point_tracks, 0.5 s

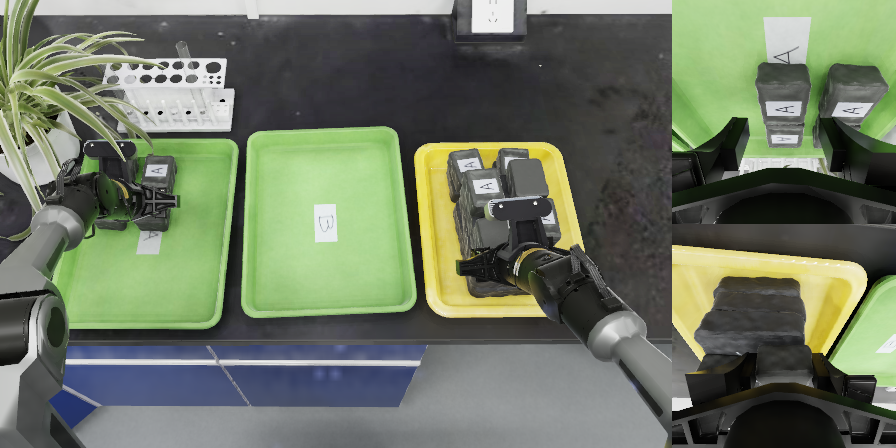R 243 45 845, -5 -10 99, -100 9 -4, 53. L -324 -35 951, 1 0 100, -100 0 1, 62. Camera 896, -1 -48 -88
0: (531.5, 269.0, 0.725)
1: (524.2, 252.5, 0.846)
2: (475.8, 256.8, 0.843)
10: (112.9, 200.3, 0.831)
11: (116.9, 203.1, 0.951)
12: (166.1, 203.3, 0.951)

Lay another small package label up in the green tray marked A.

0: (539.6, 263.9, 0.695)
1: (516.1, 247.5, 0.815)
2: (494.5, 249.3, 0.814)
10: (112.9, 200.4, 0.831)
11: (116.9, 203.2, 0.951)
12: (166.0, 203.5, 0.950)
